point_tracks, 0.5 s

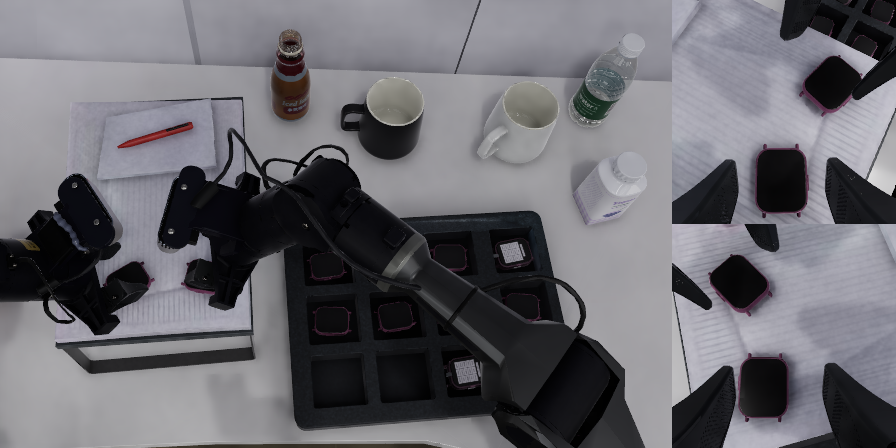R -145 33 788, -59 25 77, 16 -90 41, 53. L -232 51 780, 41 7 91, 58 75 -32, 53. Camera 933, 6 -41 -91
0: (258.6, 226.9, 0.695)
1: (195.2, 285.4, 0.772)
2: (210.8, 223.9, 0.803)
10: (34.5, 270.0, 0.671)
11: (138.6, 297.3, 0.769)
12: (105.6, 245.6, 0.792)

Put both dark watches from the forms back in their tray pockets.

0: (258.5, 245.8, 0.705)
1: (194.5, 300.9, 0.782)
2: (210.4, 239.5, 0.812)
10: (40.0, 278.1, 0.686)
11: (142.3, 302.5, 0.784)
12: (109.1, 250.1, 0.806)
